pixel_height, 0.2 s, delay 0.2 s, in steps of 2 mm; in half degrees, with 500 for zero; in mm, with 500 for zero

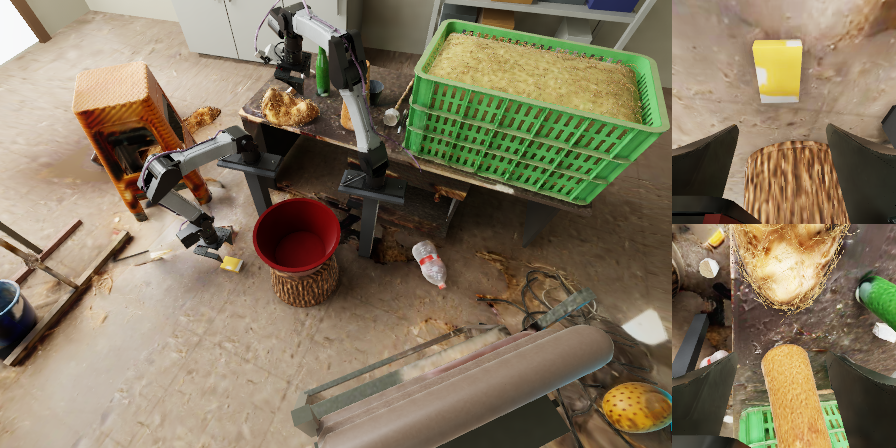R -127 691 1104, -13 97 21, 20 -19 96, 86. L -479 1203 696, -6 100 3, 26 -1 97, 86. Camera 1318, -1 82 57, 100 1 0

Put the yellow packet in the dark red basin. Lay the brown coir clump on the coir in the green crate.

R296086305484519525501 L225252058500500500501
